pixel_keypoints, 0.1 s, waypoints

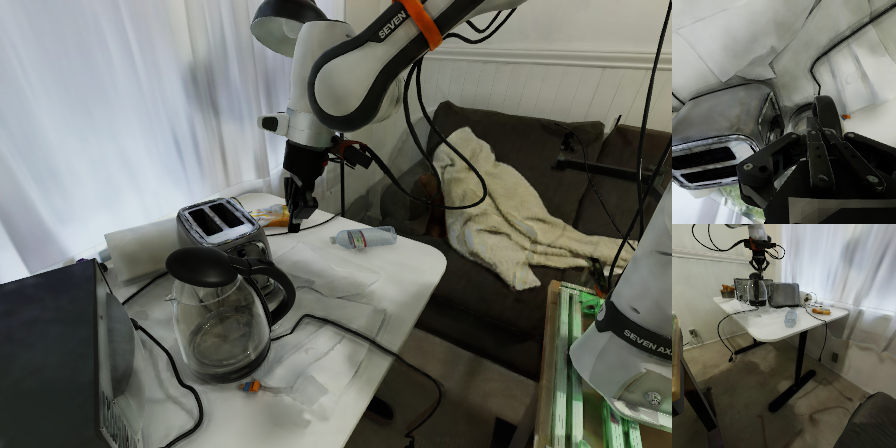R -81 5 634, -20 88 43, 40 48 -78, 0. Camera 552, 0 -86 -51

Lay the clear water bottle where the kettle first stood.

R491409577479488572484497567
